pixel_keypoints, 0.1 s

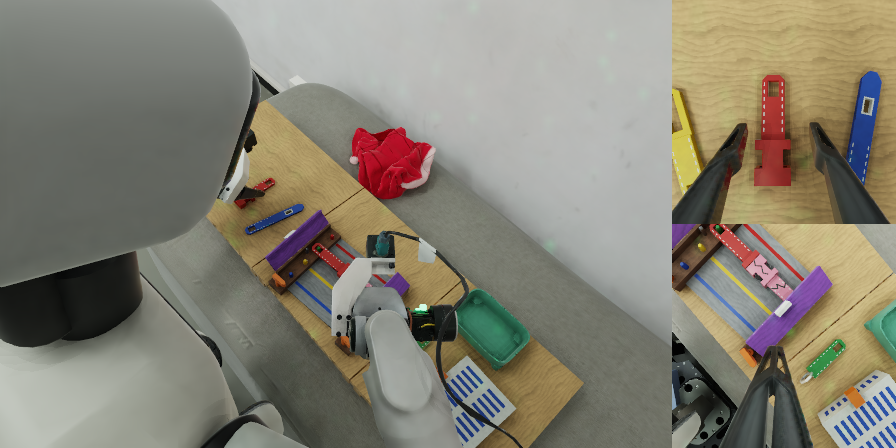R 50 104 635, 0 -3 100, 100 1 0, 0. L -146 -70 854, 47 6 88, 68 62 -40, 42. Camera 755, 0 -55 -84

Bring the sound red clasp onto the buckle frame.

R547652500 L367422499426456500404425500
